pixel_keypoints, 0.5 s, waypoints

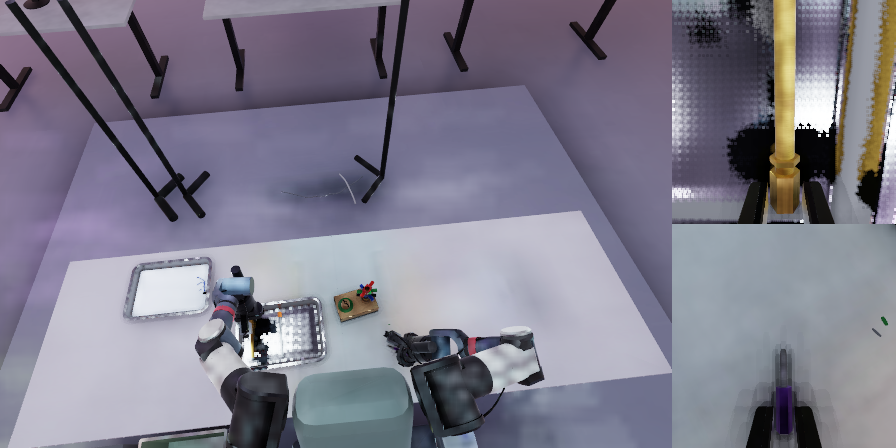R 244 482 1351, -37 33 87, 43 -77 47, 10. L -344 387 1426, 5 67 74, -99 15 -6, 19. Camera 1422, -2 -53 -85

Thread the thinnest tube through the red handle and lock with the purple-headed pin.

R583678473564684477565677473 L406615475412638478416637477
